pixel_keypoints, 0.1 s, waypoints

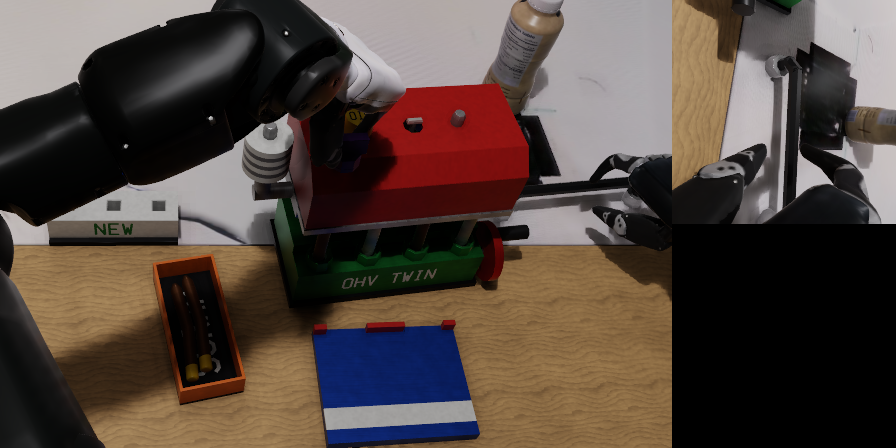R 294 -34 963, -56 1 83, -12 -99 -7, 25, tips -1 92 171, -1 139 178, -14 100 120, -32 100 119, -50 103 119. L 7 -61 711, -13 62 78, 56 -60 57, 23, tips -1 100 164, -4 142 174, 7 102 116, 26 106 115, 44 111 111. Camera 759, 16 -60 -78

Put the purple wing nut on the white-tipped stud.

R854451513763486512760420511t500501500i500499500 L577191524551347512540367531i500500500
